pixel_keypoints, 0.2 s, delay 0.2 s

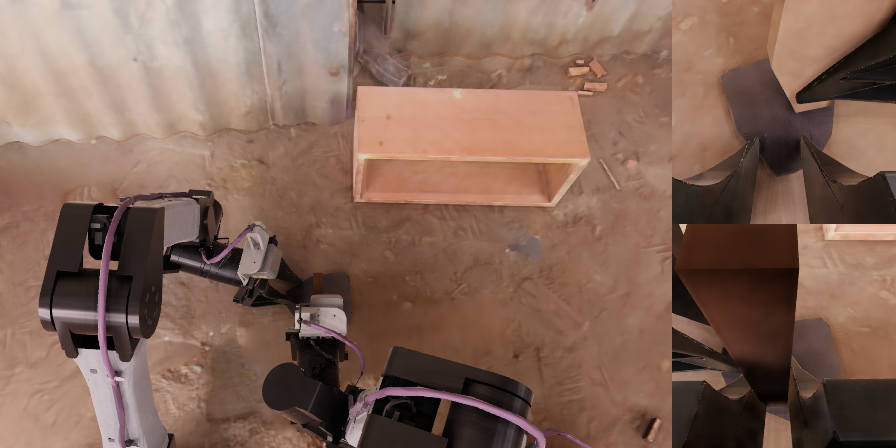R -27 123 855, -2 -81 58, 100 0 3, 13. L -65 105 885, 93 29 21, -19 89 -42, 31. Camera 864, 1 -43 -90

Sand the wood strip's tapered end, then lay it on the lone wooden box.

R484710517480598516492599515 L383581508449645513458597518
